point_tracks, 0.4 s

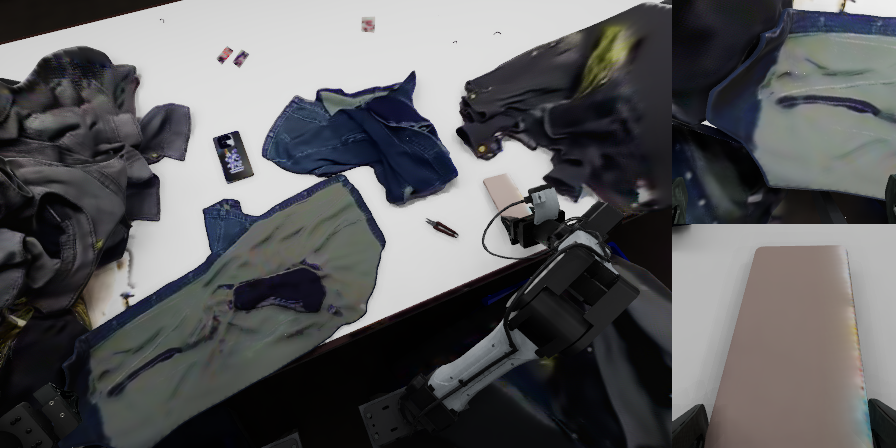R 449 -21 882, -18 -40 90, 95 -31 5, 73. L -421 281 504, -26 11 96, 76 -59 27, 98. Camera 826, 0 -43 -90
0: (554.5, 236.4, 0.774)
1: (501.3, 221.3, 0.880)
2: (536.3, 209.5, 0.885)
10: (-25.0, 472.3, 0.389)
11: (75.6, 394.2, 0.520)
12: (-7.3, 457.0, 0.488)

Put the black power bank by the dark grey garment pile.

0: (546.9, 243.7, 0.794)
1: (500.2, 226.9, 0.898)
2: (518.9, 221.0, 0.906)
10: (-25.0, 472.3, 0.389)
11: (75.6, 394.2, 0.520)
12: (-7.4, 457.0, 0.488)
